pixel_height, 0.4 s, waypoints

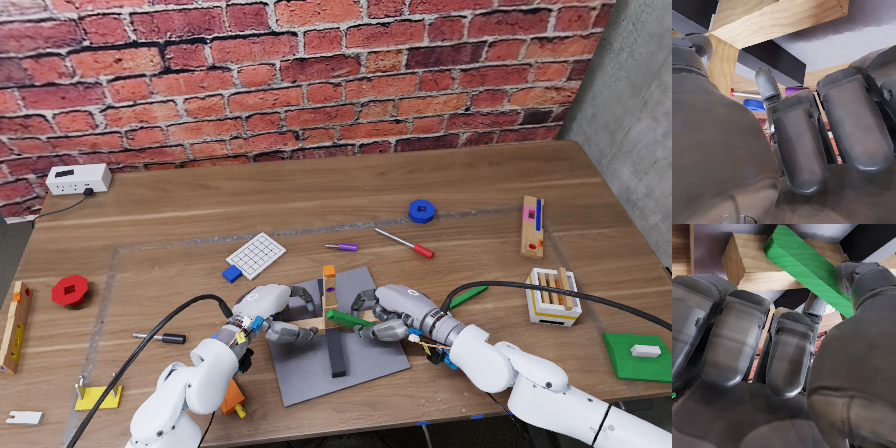R 37 822 443, -66 75 -5, 5 -1 -100, 9, tips -51 -156 226, -50 -172 227, -26 -147 132, -5 -150 127, 11 -158 120. L -50 815 446, 49 87 9, -17 0 99, 37, tips -75 145 217, -74 191 218, -34 149 119, -14 153 120, 4 157 115. Camera 873, 0 76 65, 100 0 0

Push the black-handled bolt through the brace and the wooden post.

R355323051500500500491t500500500i500500500r500500500 L287307083496506548503t500500500i500500500m500500500l500500500
